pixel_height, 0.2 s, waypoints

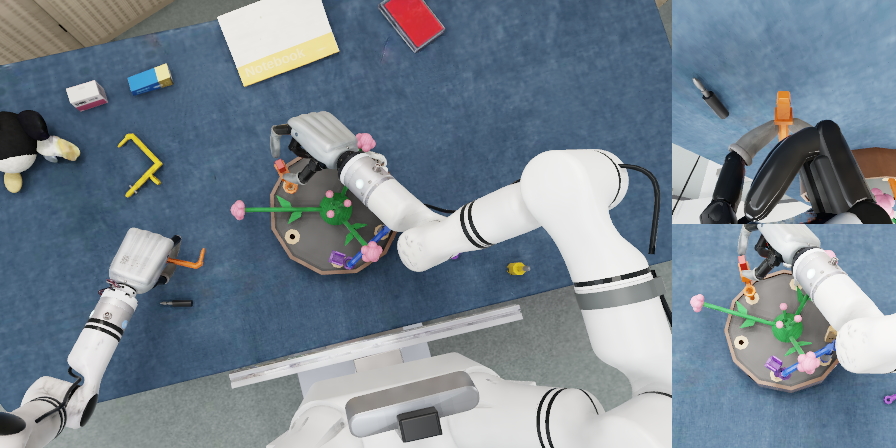R -89 826 184, -78 49 -39, -45 0 89, 31, tips -22 99 119, -37 126 139, -30 83 79, -44 83 63, -60 81 54. L -309 958 25, 46 88 -10, 22 -1 98, 8, tips 14 101 114, 41 112 136, 32 81 77, 43 81 61, 56 86 48. Camera 1008, 0 99 10, 100 0 0

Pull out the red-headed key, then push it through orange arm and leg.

R280166180500499500497t500500500i500500500 L174261051500499500492t500500500
